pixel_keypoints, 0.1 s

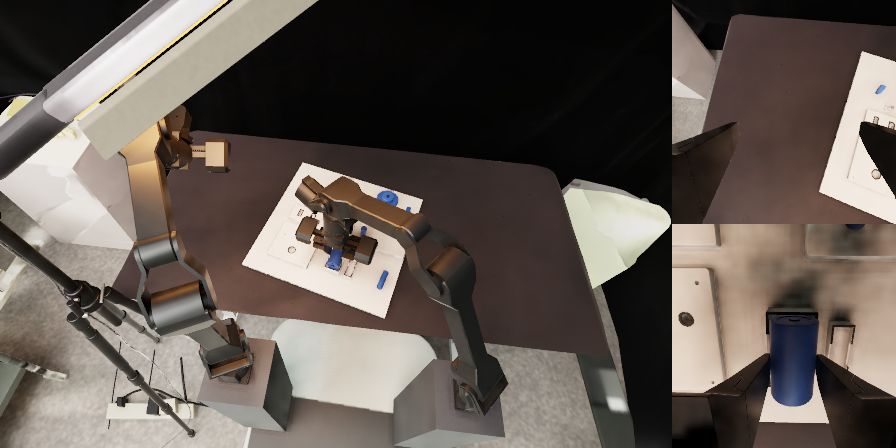R 0 74 911, 0 52 86, 93 31 -19, 28. L -296 -130 760, -3 -2 100, 100 1 3, 86. Camera 848, 3 -56 -83

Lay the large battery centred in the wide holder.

R500510505496544502504548508 L334392500384407500333406500
